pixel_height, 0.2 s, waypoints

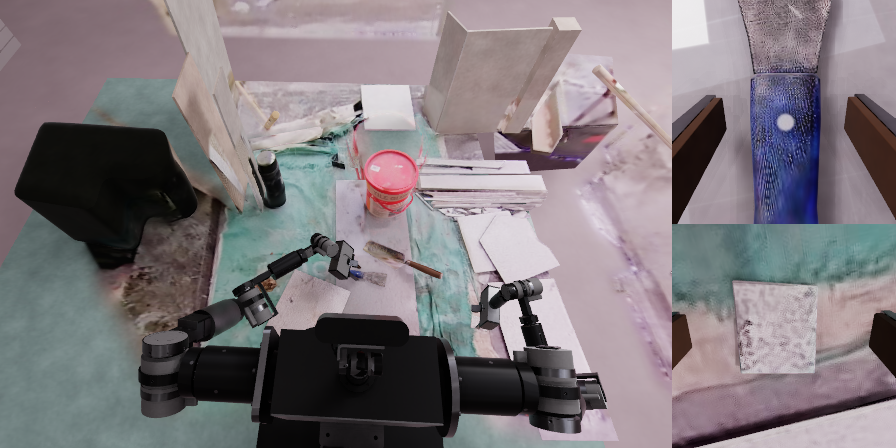R 562 1433 405, 0 100 0, 24 0 97, 74. L 79 1466 612, 56 82 -12, -22 0 -97, 50. Camera 1496, -1 86 51, 100 1 0

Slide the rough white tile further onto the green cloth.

R477319040500500500500 L357273030500499500499
